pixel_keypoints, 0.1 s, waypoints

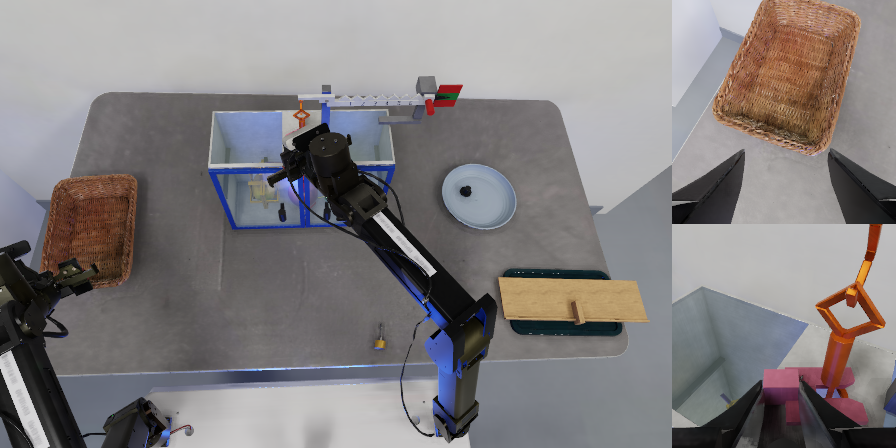R -86 -155 834, -51 -54 67, 84 -47 26, 21. L -496 96 759, -32 -19 93, 89 -39 23, 53. Camera 1002, 5 -42 -91

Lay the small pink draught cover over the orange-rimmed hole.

R488424500453386503463380496 L201616499243568498203592500
